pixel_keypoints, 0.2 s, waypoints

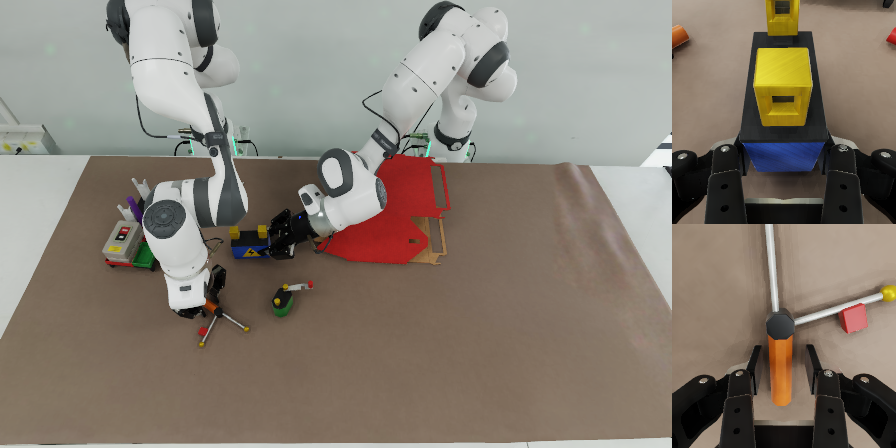R -303 193 939, -4 60 80, -57 64 -51, 40. L -189 53 1026, -85 36 40, -7 -81 59, 47. Camera 891, 4 -60 -80

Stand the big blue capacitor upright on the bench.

R361585500383606502363638498 L465507501428525490427538512
